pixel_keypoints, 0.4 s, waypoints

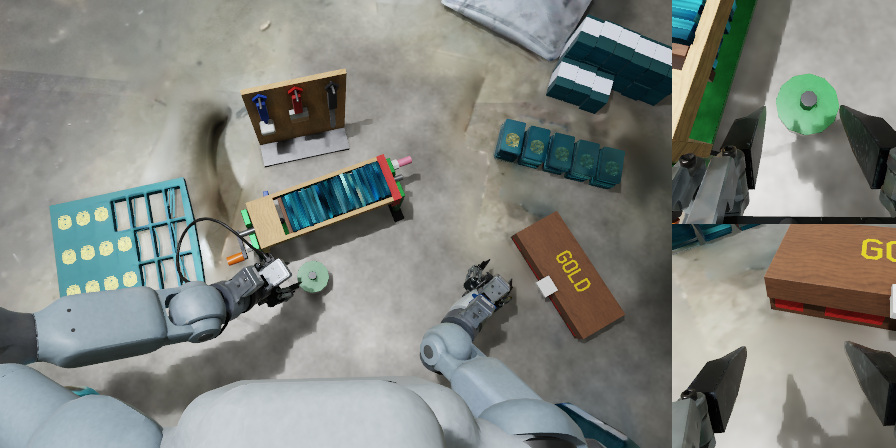R 386 112 1253, 57 -45 69, 72 68 -16, 66. L -95 110 1163, 48 -14 87, 57 80 -19, 49. Camera 1329, 0 -23 -97

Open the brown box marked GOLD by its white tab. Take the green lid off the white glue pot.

R667630494682580492702623490 L444598569481599564463561564
